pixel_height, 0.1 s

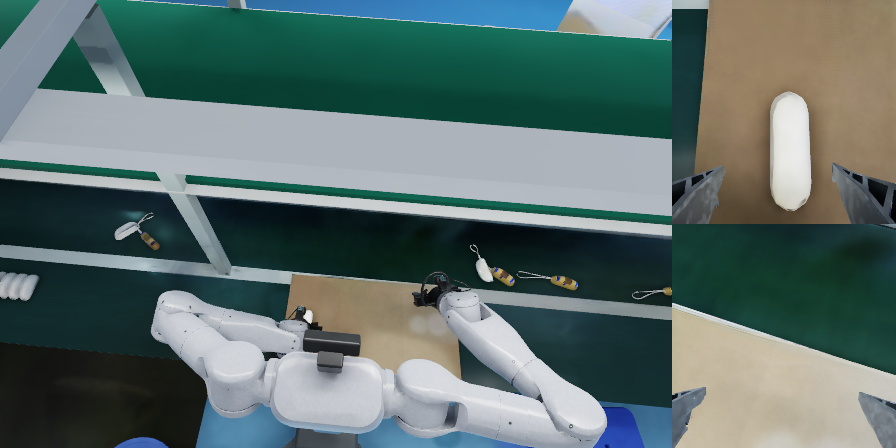R 322 1179 429, -12 83 54, 98 0 21, 82. L -84 1310 350, 4 91 42, 100 0 -9, 59. Camera 1395, 2 87 50, 100 -2 0

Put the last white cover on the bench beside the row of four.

L304326085500500500499
